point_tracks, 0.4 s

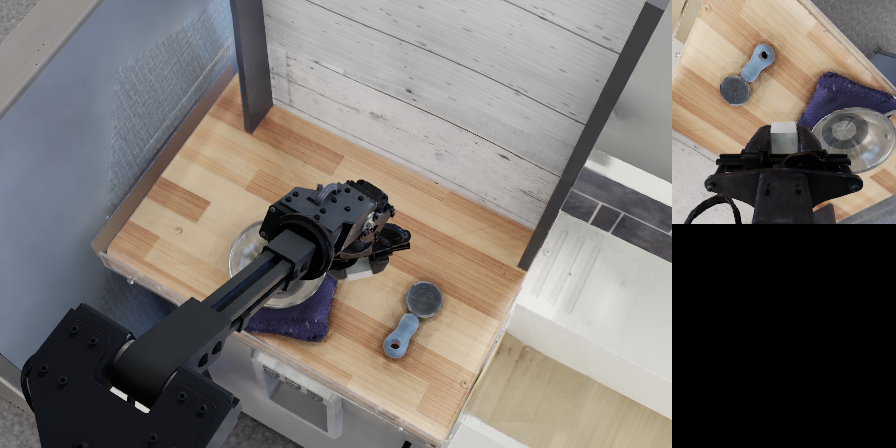R 20 35 811, 6 30 95, -98 18 1, 23. Camera 819, 0 -43 -90
0: (350.7, 223.4, 0.697)
1: (379.3, 257.4, 0.811)
2: (334.4, 265.7, 0.811)

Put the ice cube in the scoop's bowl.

0: (403.2, 253.7, 0.695)
1: (420.0, 277.0, 0.810)
2: (398.9, 279.4, 0.812)
